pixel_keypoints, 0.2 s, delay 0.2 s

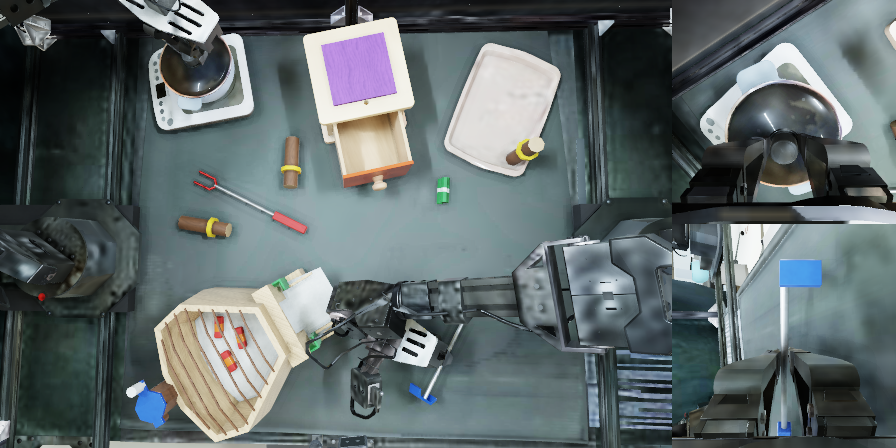R 176 219 640, 74 53 41, -47 -4 88, 5. L -228 -271 619, 5 9 99, 87 49 -9, 24. Camera 702, -3 -9 -100

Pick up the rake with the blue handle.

R559658482625714456591691524 L319161463364244472353234468
